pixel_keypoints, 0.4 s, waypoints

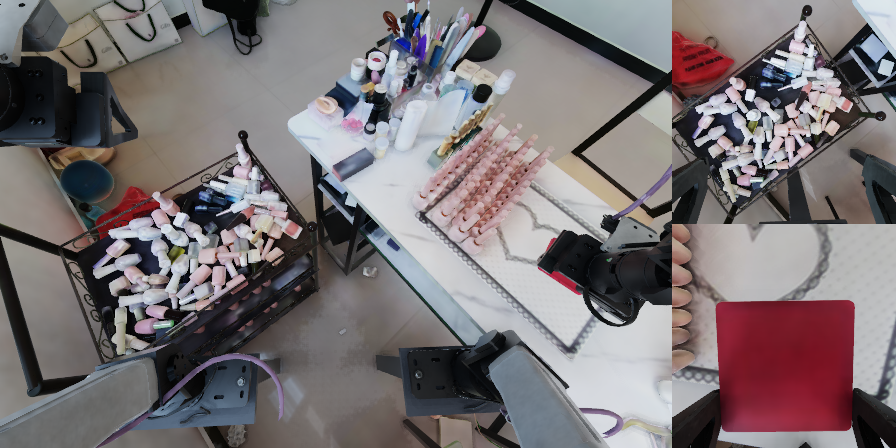R 379 82 458, 18 16 97, 77 59 -24, 73. L -282 -104 312, -3 -3 100, 100 -2 3, 90. Camera 665, 3 -41 -91

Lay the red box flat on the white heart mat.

R792620575725592544753625562 L118282500
